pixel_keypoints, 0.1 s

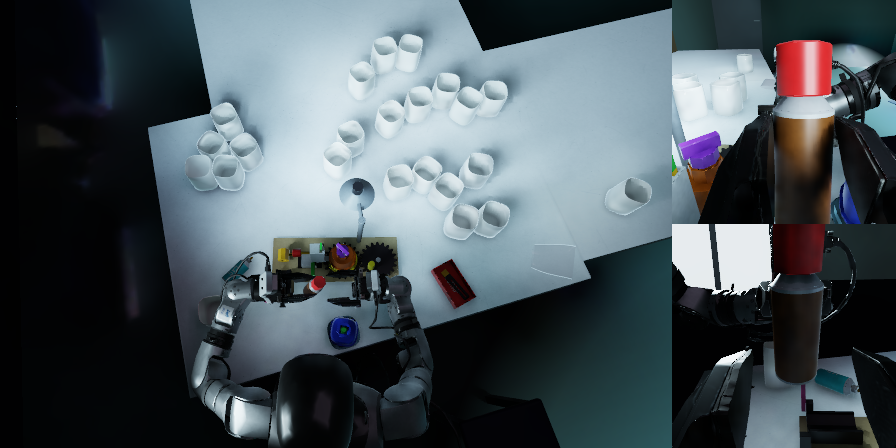R -11 153 1000, -96 -5 -29, -5 -93 35, 53. L -57 144 967, 99 -10 -7, 7 94 -34, 34. Camera 1150, 0 -33 -94

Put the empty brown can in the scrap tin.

R539596508494621508493572509 L425600500476599506475587494
